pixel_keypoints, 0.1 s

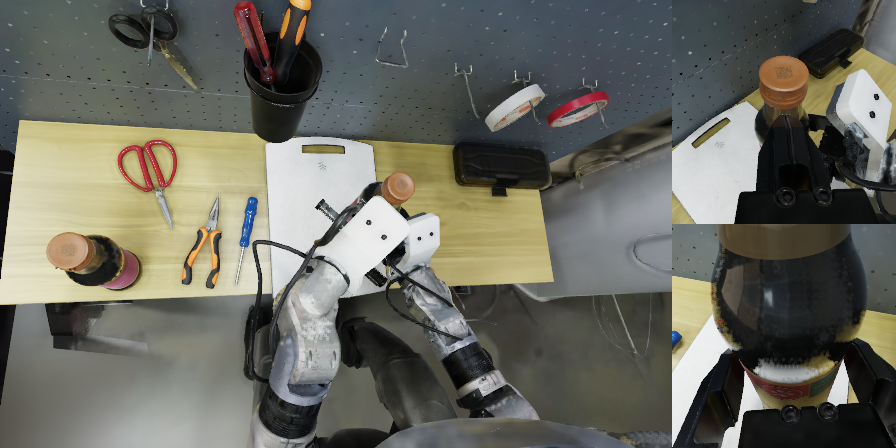R 57 -22 661, -45 -79 42, 89 -34 31, 63. L 56 -16 519, 49 -57 66, 73 68 5, 0. Camera 716, 25 -21 -95

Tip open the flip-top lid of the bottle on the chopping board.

R572571500523488512545475494 L500564508551485507540469507
